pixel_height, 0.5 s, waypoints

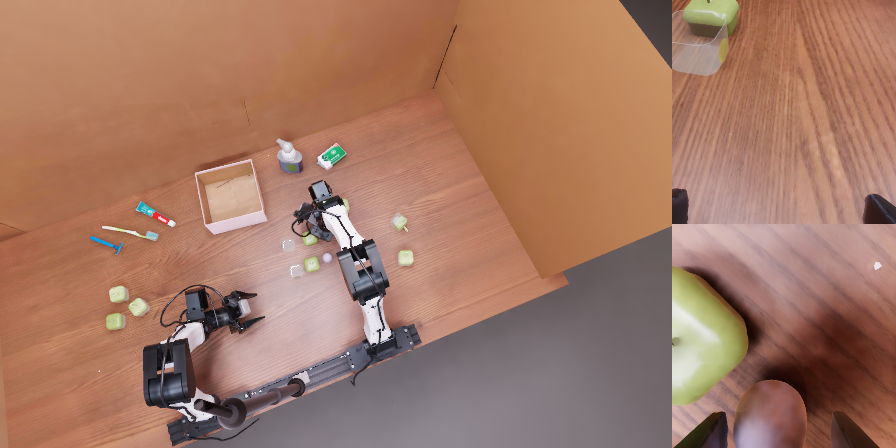R -38 1392 415, -12 99 4, 40 1 92, 40. L -241 1382 168, 84 43 32, 37 -3 -93, 69. Camera 1429, 0 95 30, 100 0 0

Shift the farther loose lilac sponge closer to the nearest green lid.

R324232024497500499495 L256307047500500500501
